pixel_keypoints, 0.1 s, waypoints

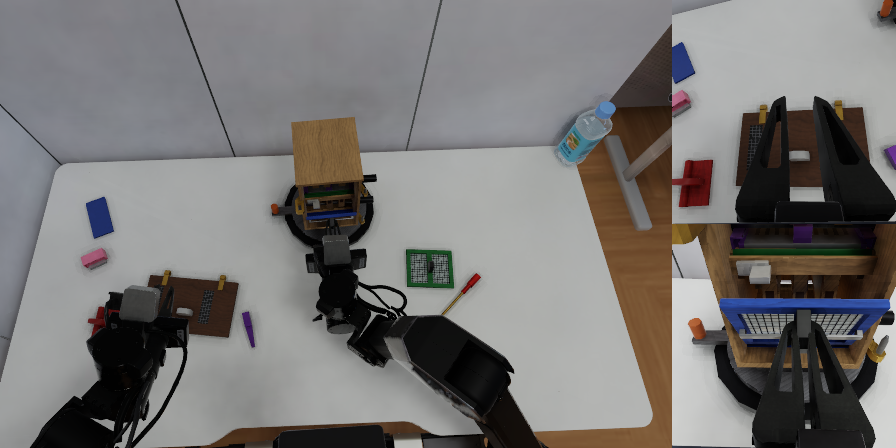R -7 5 847, -10 -86 50, 100 -9 4, 8. L -275 111 721, -2 -63 78, 98 13 13, 19. Camera 879, -1 -42 -91

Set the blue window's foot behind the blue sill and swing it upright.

R502583507490497507501496506 L305700500340606499318602500
